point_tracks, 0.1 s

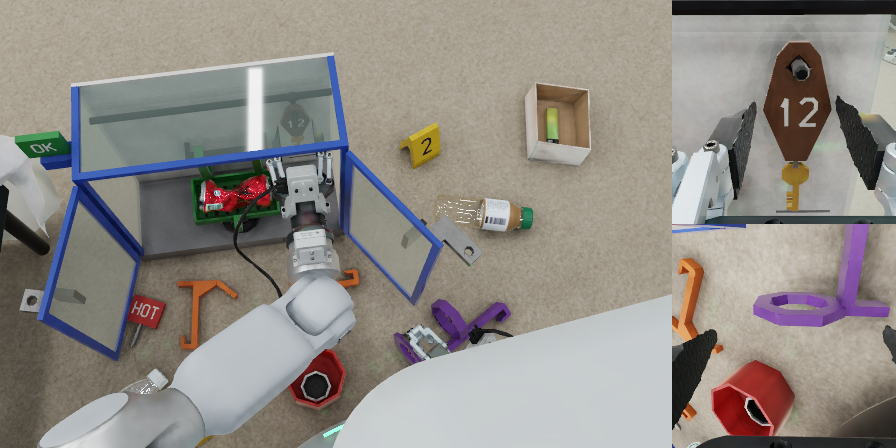R 134 211 1080, -29 -2 96, 55 81 18, 100. L -62 -148 1053, -13 -93 35, 99 -12 5, 53. Camera 1172, 0 -35 -94
0: (455.3, 375.9, 0.965)
1: (400.4, 327.9, 1.069)
2: (440.7, 387.4, 1.091)
10: (304.5, 199.2, 1.011)
11: (319.0, 125.0, 1.055)
12: (271.9, 130.6, 1.052)

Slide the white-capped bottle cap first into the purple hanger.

0: (455.3, 375.9, 0.965)
1: (400.3, 327.8, 1.069)
2: (440.8, 387.6, 1.091)
10: (304.5, 205.3, 1.007)
11: (321.3, 130.3, 1.052)
12: (268.9, 136.7, 1.048)
